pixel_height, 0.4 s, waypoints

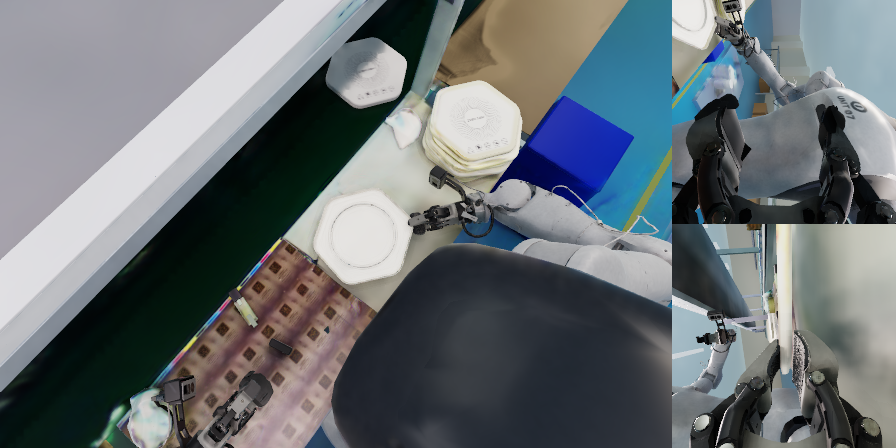R 193 904 290, -97 20 -16, 20 98 4, 10. L -133 681 -68, 63 0 78, 0 -100 -1, 65. Camera 967, 0 95 30, 100 0 0

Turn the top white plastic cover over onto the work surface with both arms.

R413224060500501498490 L258384286500500500501
